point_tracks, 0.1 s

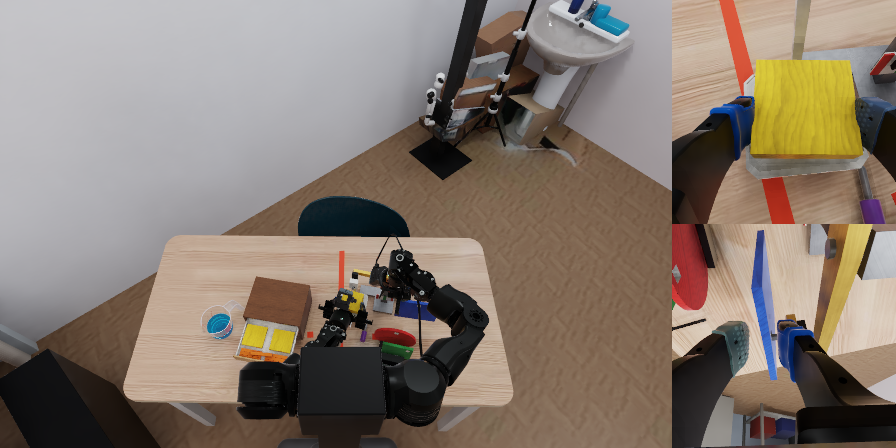R 193 199 1165, 23 53 81, 21 -85 49, 21. L 46 246 1281, 26 -33 91, 95 25 -19, 63. Camera 1279, -1 -57 -82
0: (399.2, 275.9, 1.067)
1: (402.8, 300.7, 1.155)
2: (404.7, 287.3, 1.175)
10: (341.0, 323.8, 1.173)
11: (363.5, 306.4, 1.274)
12: (338.1, 298.9, 1.289)

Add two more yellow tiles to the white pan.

0: (399.1, 275.9, 1.067)
1: (402.7, 300.8, 1.155)
2: (404.6, 287.2, 1.175)
10: (341.0, 324.4, 1.178)
11: (361.5, 306.5, 1.280)
12: (340.3, 300.1, 1.294)
